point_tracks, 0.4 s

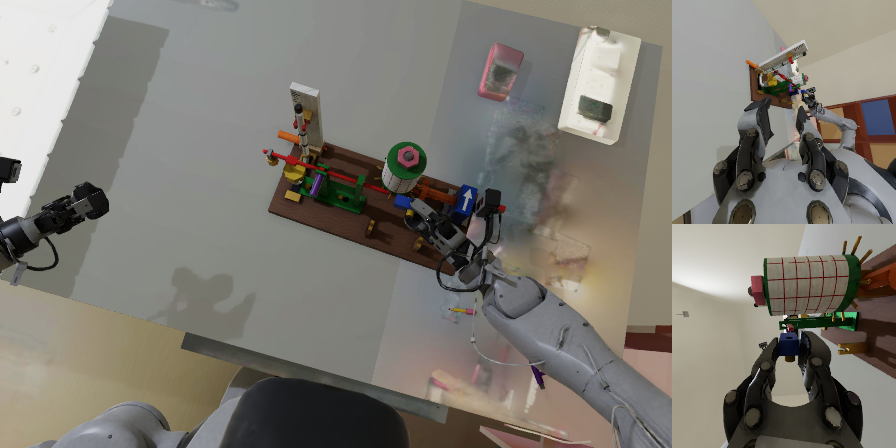R 151 -35 871, -66 -71 22, 4 26 97, 26. L -395 -43 754, 80 -48 35, 44 7 -90, 32. Camera 1031, 0 -21 -98
0: (459.5, 251.3, 0.845)
1: (415.9, 202.3, 0.849)
2: (413.0, 209.4, 0.893)
10: (23.7, 233.4, 0.712)
11: (98.3, 198.4, 0.731)
12: (99.3, 197.7, 0.777)

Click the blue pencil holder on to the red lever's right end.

0: (456.6, 245.8, 0.850)
1: (412.8, 199.1, 0.867)
2: (411.4, 202.4, 0.886)
10: (23.7, 233.5, 0.712)
11: (98.3, 198.4, 0.731)
12: (99.3, 197.7, 0.777)
